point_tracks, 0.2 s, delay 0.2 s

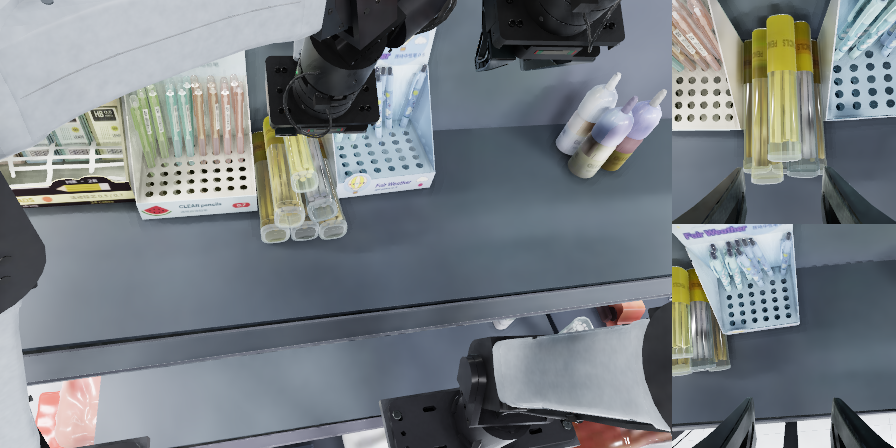R 160 -158 447, -12 14 98, 99 -3 13, 43. L -28 -113 519, -19 12 97, 98 -7 20, 43. Camera 546, 8 -57 -82
0: (586.7, -26.3, 0.329)
1: (473.6, 56.7, 0.443)
2: (536.5, 57.5, 0.451)
10: (330.1, 74.6, 0.402)
11: (338.2, 120.3, 0.525)
12: (281.3, 122.1, 0.512)

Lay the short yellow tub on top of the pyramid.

0: (586.7, -26.3, 0.329)
1: (474.0, 56.8, 0.444)
2: (536.0, 57.5, 0.451)
10: (326.9, 65.3, 0.386)
11: (337.3, 111.9, 0.510)
12: (279.1, 115.1, 0.498)
